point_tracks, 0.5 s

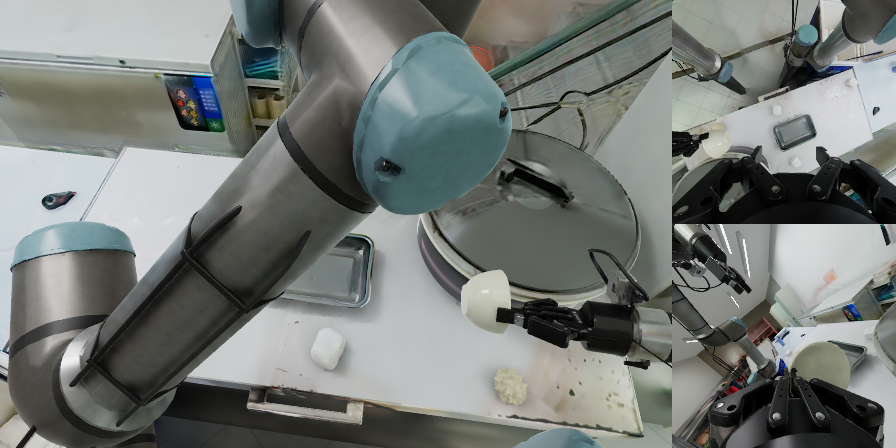R 270 145 675, -96 -9 27, 28 -20 94, 4. L 39 -58 545, -15 49 86, -86 -49 13, 87. Camera 989, 0 -56 -83
0: (588.6, 325.8, 0.643)
1: (505.3, 317.6, 0.663)
2: (503.9, 311.5, 0.686)
10: (390.1, 112.7, 0.442)
11: (330.5, 159.3, 0.552)
12: (402.7, 198.8, 0.538)

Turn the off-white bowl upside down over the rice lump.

0: (497.1, 338.7, 0.664)
1: (433.1, 305.8, 0.645)
2: (429.8, 302.0, 0.665)
10: (389.9, 112.6, 0.442)
11: (330.2, 159.2, 0.552)
12: (402.8, 198.8, 0.538)
